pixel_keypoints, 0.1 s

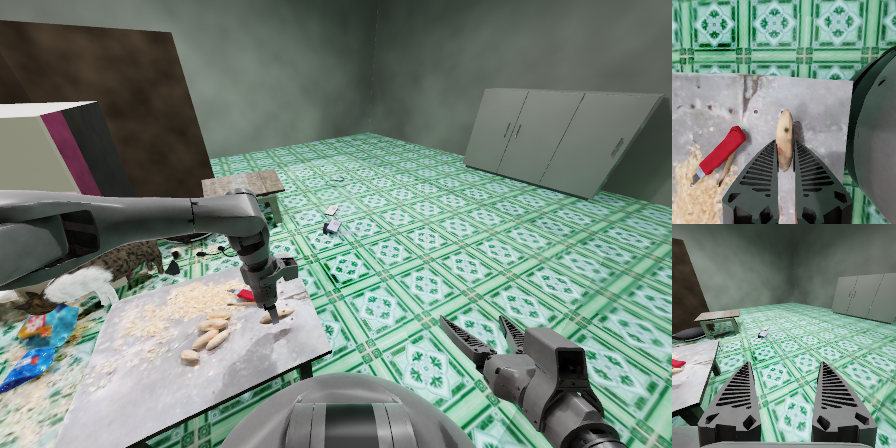R 297 211 502, 0 -20 98, 100 0 0, 119. L -192 283 711, 0 80 60, 48 52 -71, 28. Base. Camera 689, 0 -84 -54

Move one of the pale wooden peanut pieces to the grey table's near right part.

R677710500 L443602522451645526448630516 B500500500
